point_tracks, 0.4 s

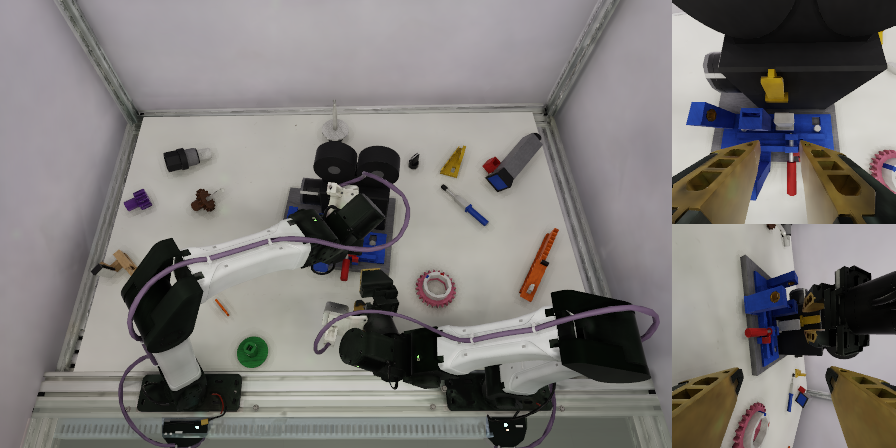R 53 127 889, -25 -61 75, 13 -79 -60, 79. L 9 9 954, 8 -16 98, 99 13 -6, 39. Camera 966, -2 -49 -87
0: (383.6, 338.2, 0.799)
1: (359.1, 306.6, 0.919)
2: (367.5, 270.5, 0.860)
10: (335.6, 239.4, 0.836)
11: (354.1, 230.2, 0.953)
12: (326.3, 226.6, 0.956)

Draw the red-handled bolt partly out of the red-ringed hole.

0: (384.5, 338.2, 0.800)
1: (360.1, 306.8, 0.920)
2: (369.1, 270.3, 0.861)
10: (335.7, 238.8, 0.832)
11: (354.9, 229.2, 0.948)
12: (327.1, 225.8, 0.952)
